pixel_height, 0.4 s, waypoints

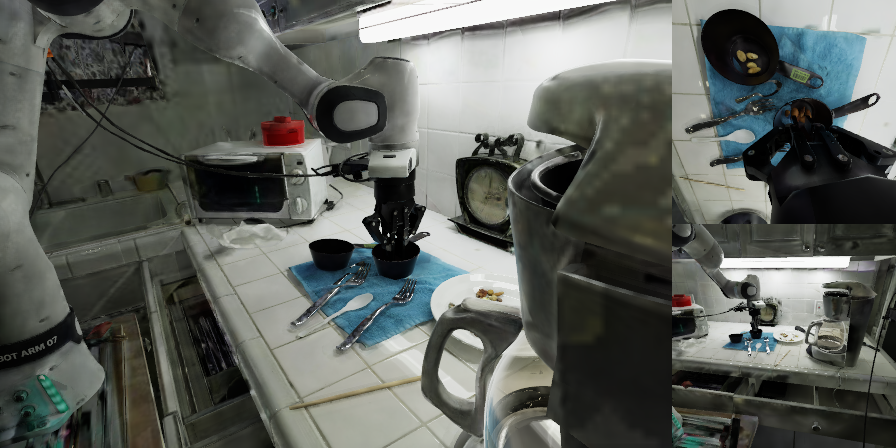R 90 331 680, -1 100 1, 86 0 52, 20. Camera 374, -3 36 93, 100 7 0

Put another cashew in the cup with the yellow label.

R402240077491500499501
